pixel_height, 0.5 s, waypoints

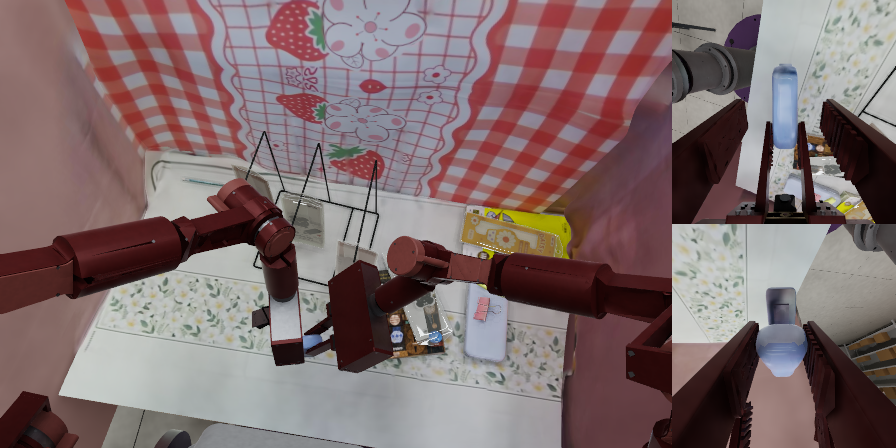R -39 915 186, -65 72 -22, 11 -19 -97, 26. L -79 870 189, -1 98 -19, -12 19 98, 50. Camera 1146, 0 91 41, 100 0 0

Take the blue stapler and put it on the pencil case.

R320342228499502498493 L290333283500500500501
